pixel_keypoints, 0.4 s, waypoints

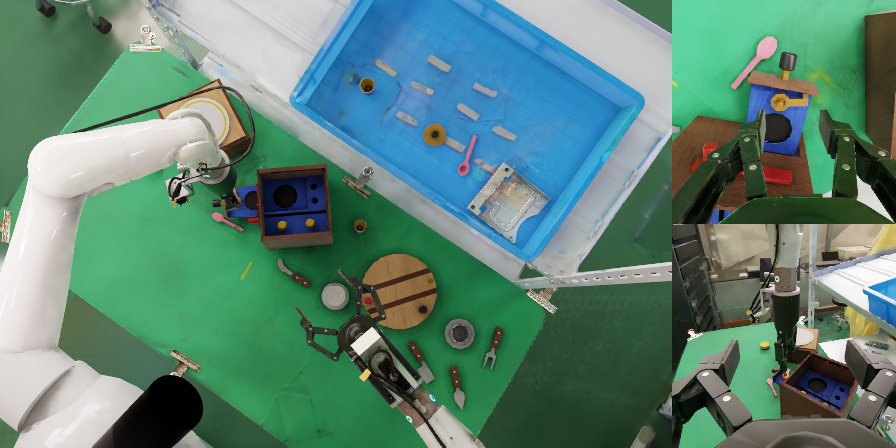R -35 110 1159, -65 -73 23, 76 -64 12, 93. L -234 -72 1478, 0 16 99, -28 -95 16, 50. Camera 1539, 0 -16 -99

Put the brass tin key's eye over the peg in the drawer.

L381436493389436493394473494
